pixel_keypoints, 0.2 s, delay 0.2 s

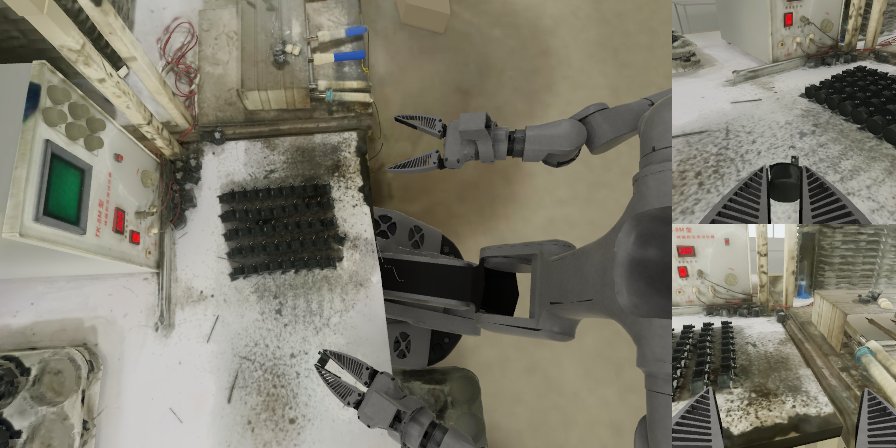R 136 -186 841, -92 -8 39, 18 -96 22, 119. L -23 291 768, -77 -33 55, 51 -83 22, 26. Camera 885, 0 -24 -97

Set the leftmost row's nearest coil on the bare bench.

L524848476481782477474800482
